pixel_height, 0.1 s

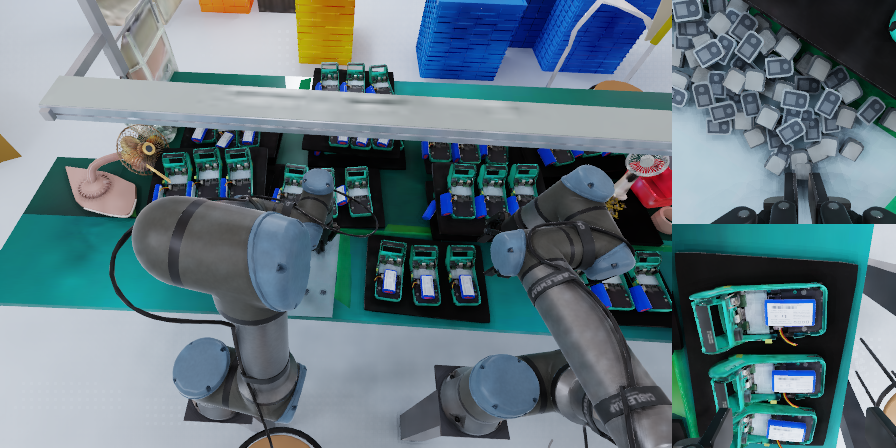R 383 794 432, -26 97 1, -3 0 -100, 87. L -24 990 563, 0 100 0, 85 0 53, 11. Camera 1005, 2 83 55, 100 -3 0

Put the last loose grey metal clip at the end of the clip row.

R484258211500500500501 L319248018500500500489
